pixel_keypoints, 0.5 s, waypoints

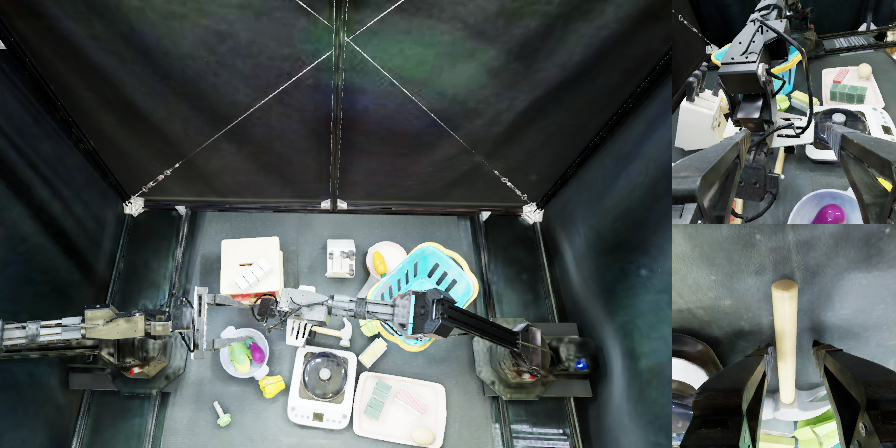R -55 272 1230, 21 46 86, 21 -89 42, 29. L -203 217 1027, 98 3 19, 4 94 -33, 59. Camera 1239, 2 -44 -90

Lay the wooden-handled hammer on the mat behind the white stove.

R477626449479665453485628460 L353647500408673500409619500
